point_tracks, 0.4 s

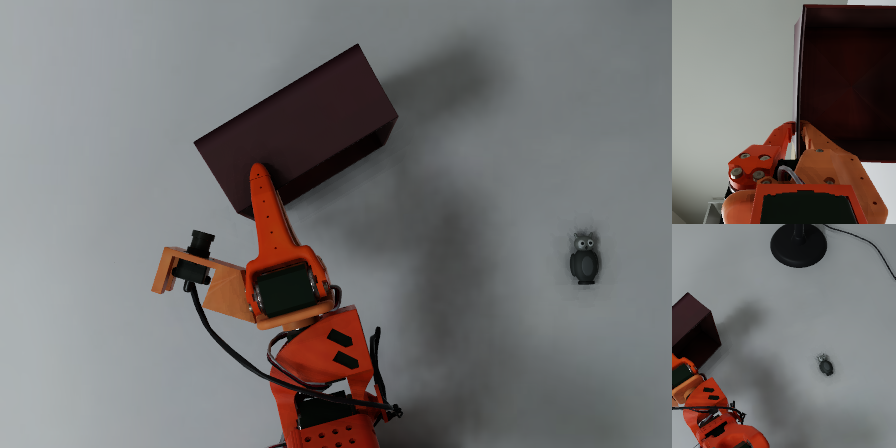R -47 -28 455, -28 -96 1, 0 1 100, 3. Camera 606, 2 -2 -100
0: (313.6, 367.0, 0.454)
1: (256.9, 176.2, 0.444)
2: (260.6, 179.0, 0.467)

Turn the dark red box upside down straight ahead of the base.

0: (312.2, 367.6, 0.456)
1: (256.0, 178.0, 0.446)
2: (258.8, 180.2, 0.466)
